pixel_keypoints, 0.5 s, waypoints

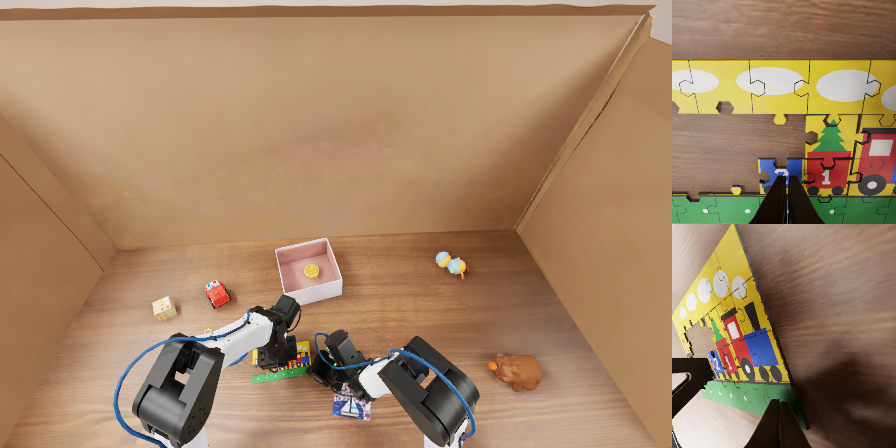R -72 411 851, -69 32 65, 65 67 35, 2. L -153 392 859, 2 70 71, 98 -14 11, 3. Camera 909, -1 -70 -72

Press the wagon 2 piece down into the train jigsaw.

R504718501472715501479723504 L440683513449711507444712508
